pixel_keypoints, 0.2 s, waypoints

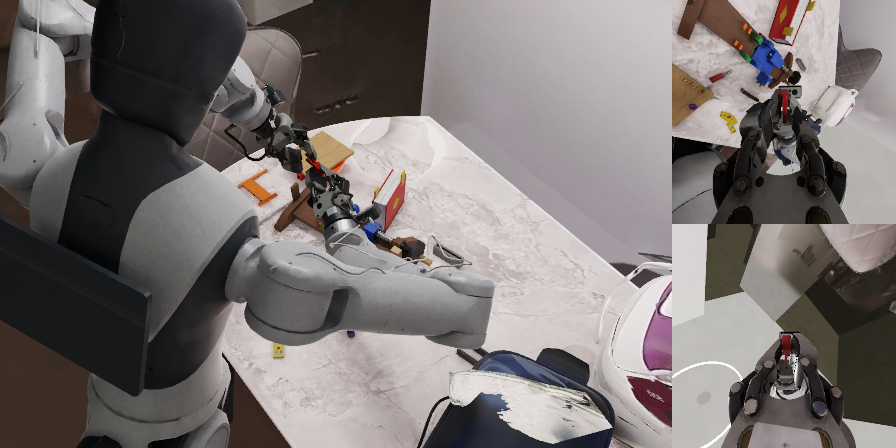R -32 -111 1700, -28 -81 51, -79 50 36, 11. L -59 -131 1673, 60 49 63, 79 -49 -37, 22. Camera 1398, 0 -69 -72

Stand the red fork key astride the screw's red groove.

R501490500488415501480423499 L432352500475398502467406497
